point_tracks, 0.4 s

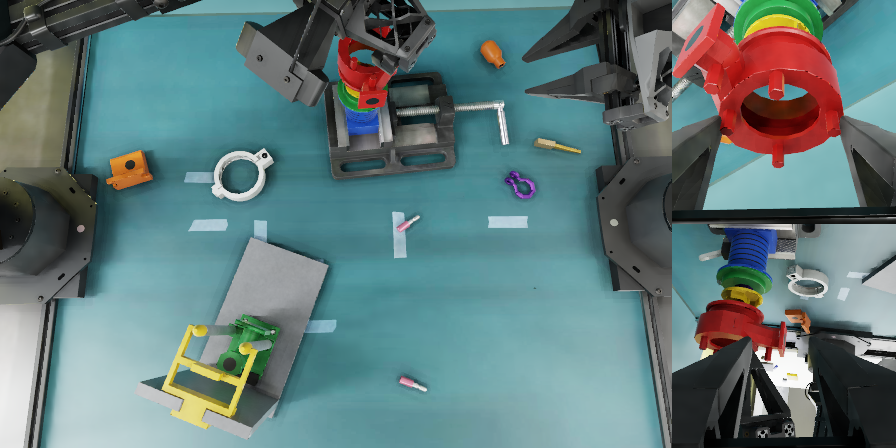R 208 -156 469, -62 9 78, 1 99 -11, 31. L 35 -207 517, 14 3 99, -77 -62 13, 66. Camera 673, -2 -23 -97
0: (677.8, 21.5, 0.375)
1: (536.2, 49.1, 0.472)
2: (539.1, 96.6, 0.466)
10: (356.9, -15.9, 0.399)
11: (338.0, 20.9, 0.523)
12: (396.9, 64.1, 0.512)

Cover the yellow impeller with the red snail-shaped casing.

0: (678.1, 21.5, 0.375)
1: (536.4, 48.8, 0.471)
2: (539.2, 96.7, 0.466)
10: (354.4, -19.5, 0.391)
11: (341.9, 21.3, 0.515)
12: (393.9, 58.7, 0.504)
